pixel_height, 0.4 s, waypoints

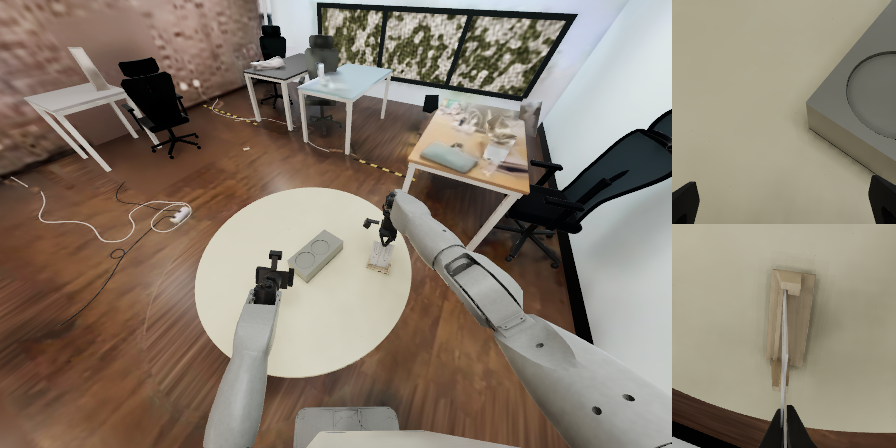R 215 746 549, -7 97 -23, 26 24 94, 2. L -225 760 427, -8 64 76, 99 14 -1, 89. Base. Camera 893, 1 75 66, 100 -1 0

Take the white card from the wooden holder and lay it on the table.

R389227230502500500498 B500500500
